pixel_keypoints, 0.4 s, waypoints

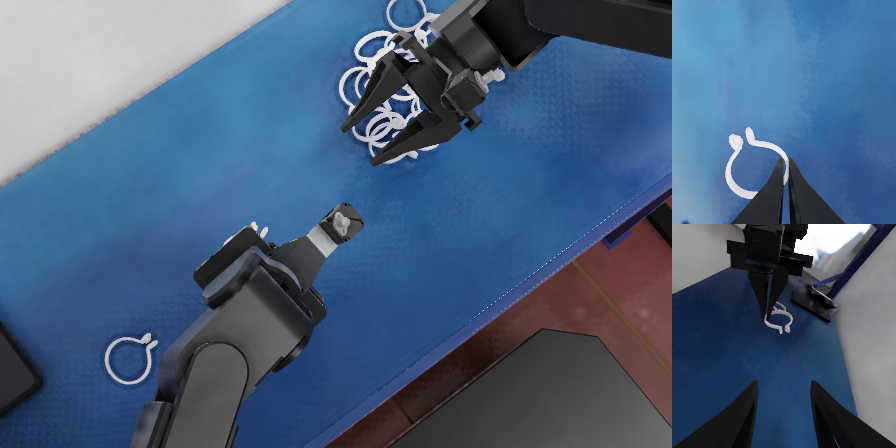R 29 -78 825, -76 64 12, -64 -71 -30, 40. L -68 46 836, -6 -15 99, 66 74 15, 3. Base. Camera 885, 0 -26 -97

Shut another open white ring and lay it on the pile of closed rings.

R612256498539426499493354494 L457601498456563497443539496 B500500500
